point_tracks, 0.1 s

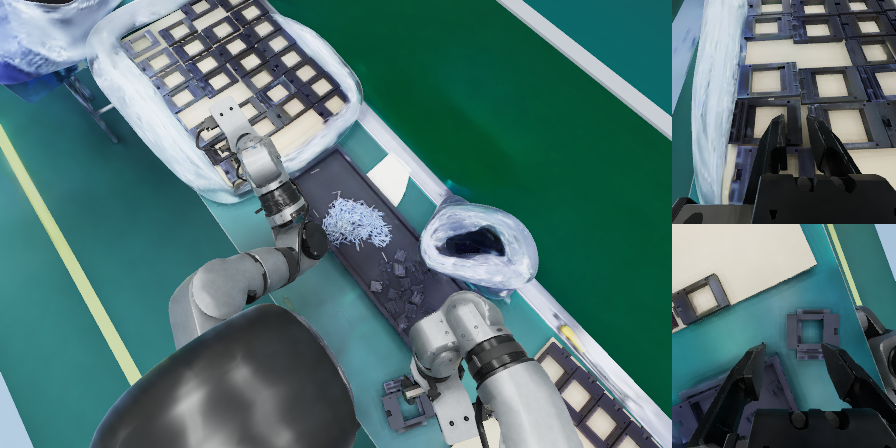R 151 269 544, 14 70 70, -96 27 -8, 61. L -206 -179 710, -45 -38 81, 81 -56 19, 23. Camera 663, 0 -31 -95
0: (434.9, 360.1, 0.461)
1: (453.6, 384.0, 0.548)
2: (406.3, 399.9, 0.541)
10: (251.6, 149.7, 0.613)
11: (246.2, 133.0, 0.714)
12: (228.4, 143.7, 0.706)

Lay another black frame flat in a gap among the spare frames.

0: (434.8, 360.0, 0.461)
1: (453.7, 383.9, 0.548)
2: (406.0, 399.9, 0.541)
10: (250.5, 148.7, 0.608)
11: (245.2, 132.0, 0.709)
12: (227.4, 142.7, 0.701)
